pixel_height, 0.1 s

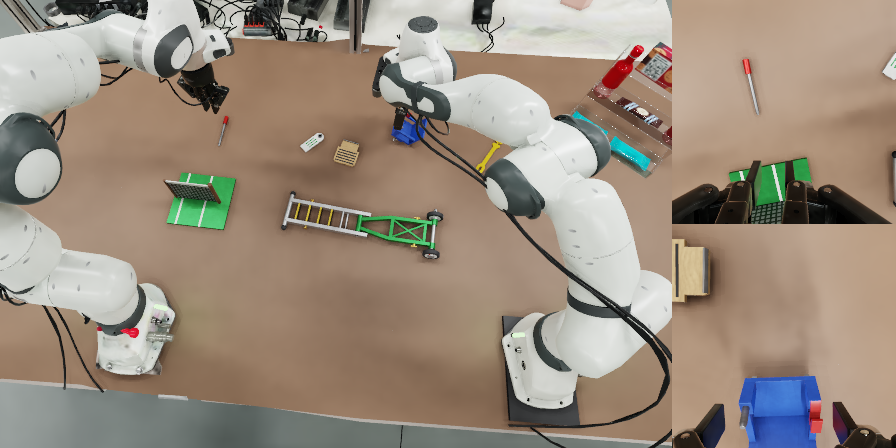R 205 1077 815, 1 100 1, 25 -1 97, 88. L -326 932 735, 0 100 -1, 95 0 -33, 23. Camera 1162, 1 92 39, 100 -1 0

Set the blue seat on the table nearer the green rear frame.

R399120066501500500501 L211107230500500500499
